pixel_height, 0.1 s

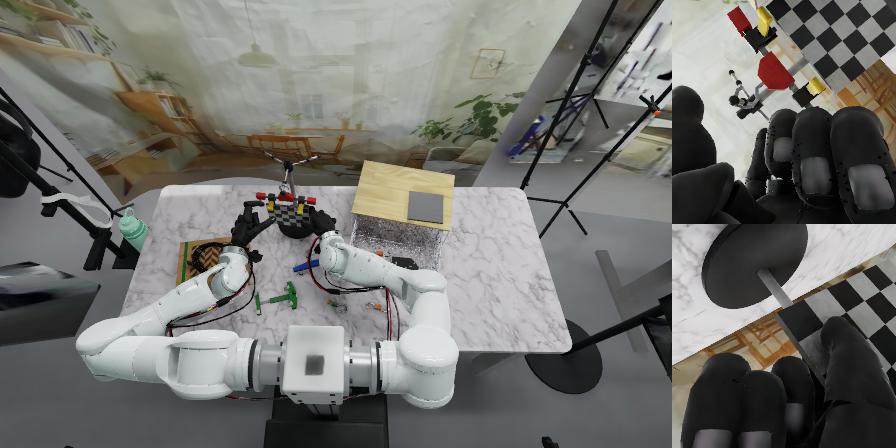R -128 1134 714, -91 24 33, -36 -8 -93, 6, tips 10 -133 189, 20 -140 179, 11 -119 113, 15 -111 103, 21 -115 96. L -224 962 623, 84 13 53, -54 10 84, 59, tips -48 120 204, -37 186 204, -11 118 119, -7 115 105, 2 117 92. Camera 1289, -1 85 52, 100 1 0

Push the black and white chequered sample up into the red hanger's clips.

R304219156501499501494t500500500i500500500l500500500 L268216327500500500502t501500500i500500500
